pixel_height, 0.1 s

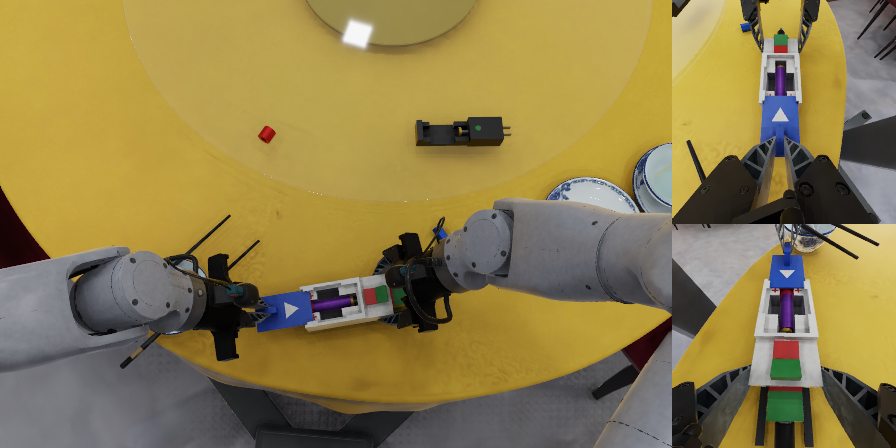R 67 909 184, -58 81 -9, -16 0 99, 62. L -109 882 157, 53 84 9, 16 0 -99, 9. Camera 940, 0 95 31, 100 0 0

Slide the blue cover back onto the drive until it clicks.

R380297031500500500488 L271311058500500499491
